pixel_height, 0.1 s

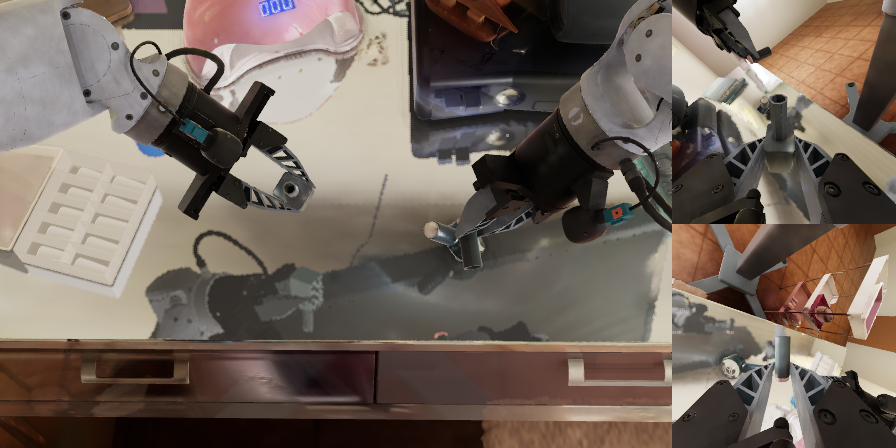R 106 726 392, -59 79 -15, -75 -61 -25, 16. L -58 759 453, 75 63 -19, -52 40 -75, 27. Camera 870, -2 88 48, 100 2 0

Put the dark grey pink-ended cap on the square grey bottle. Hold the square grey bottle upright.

R456224156510485507484 L297192111500499500473
